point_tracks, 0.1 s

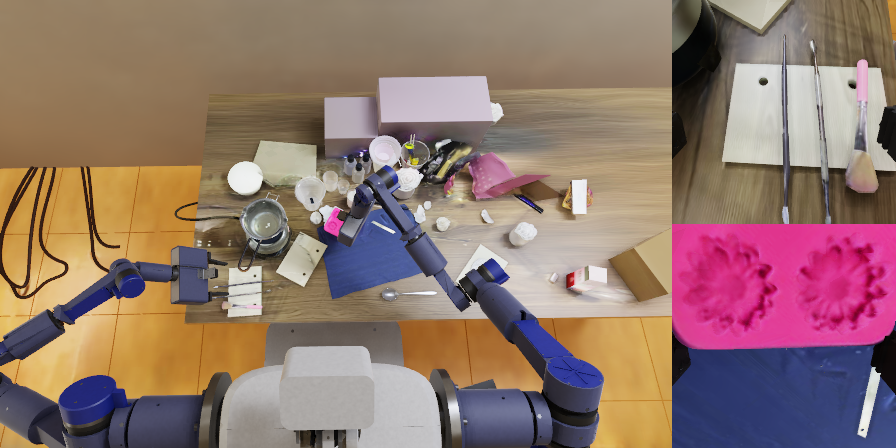R 52 16 1321, -6 32 95, 47 -83 31, 78. L -322 157 1234, 67 17 73, 12 93 -34, 81. Camera 1310, 0 -35 -94
0: (357.4, 216.3, 1.207)
1: (345.7, 242.8, 1.306)
2: (360.5, 216.3, 1.336)
10: (184.7, 275.3, 1.147)
11: (224.0, 296.4, 1.217)
12: (222.7, 261.9, 1.251)

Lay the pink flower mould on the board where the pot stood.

0: (335.2, 232.1, 1.197)
1: (325.0, 257.3, 1.296)
2: (339.9, 231.3, 1.325)
10: (184.7, 275.3, 1.147)
11: (224.0, 296.6, 1.217)
12: (222.7, 261.7, 1.251)
